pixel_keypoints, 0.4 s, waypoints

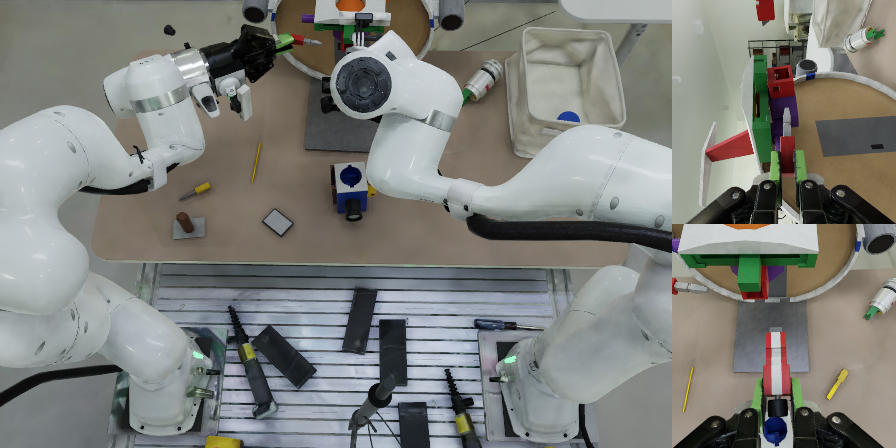R 45 -253 1034, 4 -25 97, 100 3 -3, 22. L -97 -351 1101, 89 -37 27, -7 46 89, 13. Camera 1165, -1 -42 -91

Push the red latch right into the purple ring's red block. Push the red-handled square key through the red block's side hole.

R513272516509280515520279516 L401262495457236491456224502
